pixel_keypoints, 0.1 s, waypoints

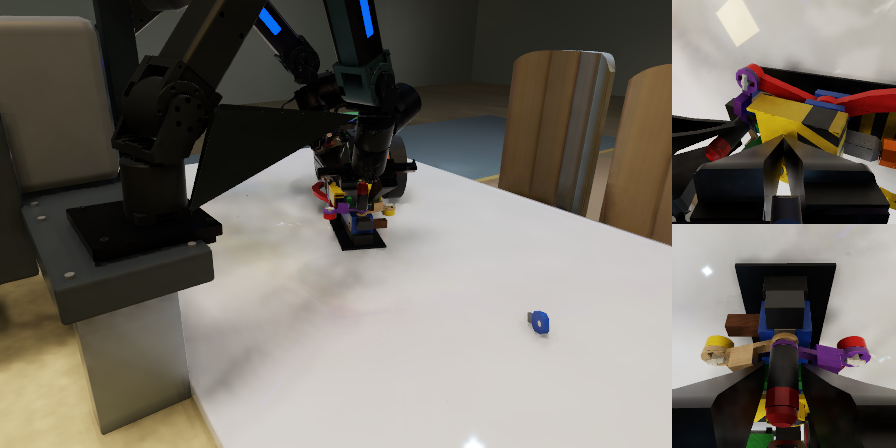R 49 -45 894, -7 59 80, -99 7 -14, 25. L 5 -83 960, 33 94 -9, -6 11 99, 0. Camera 383, 0 -93 -37

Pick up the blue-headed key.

R535395502536462501515464502 L482356502499443507501441507
